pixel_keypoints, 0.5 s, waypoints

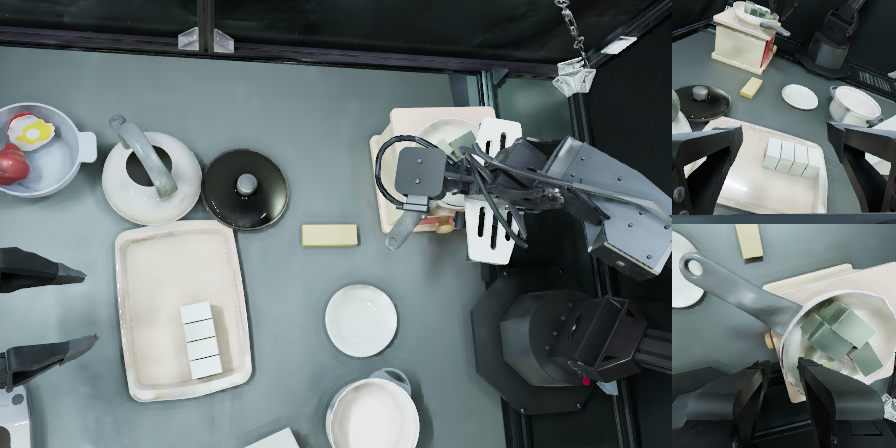R 153 -25 690, -20 8 98, 13 -99 10, 23. L -249 82 552, 85 -7 53, 33 85 -41, 62. Camera 774, 22 -22 -95

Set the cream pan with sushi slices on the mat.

R662452532616494527619449526 L117657500
